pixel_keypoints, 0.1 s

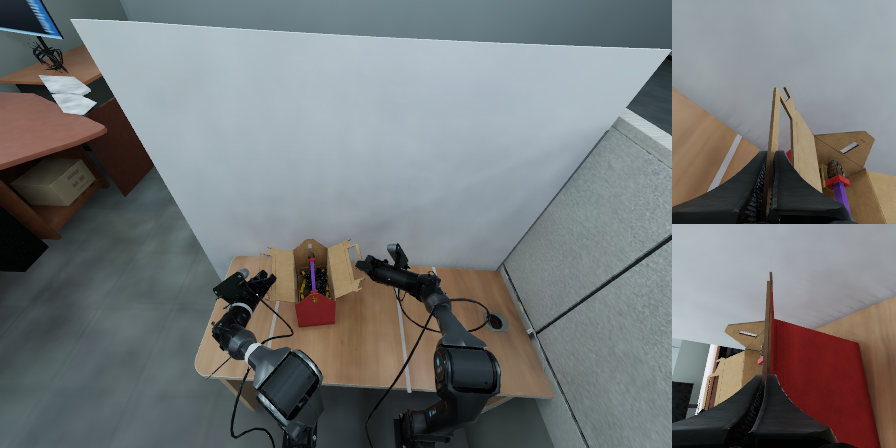R 77 128 863, -74 -19 64, 44 57 69, 3. L -226 156 835, 12 -46 88, 77 -52 -37, 6. Camera 924, 3 -69 -72

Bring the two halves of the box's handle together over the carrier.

R557578498523559502525562494 L411617500429574502425578498
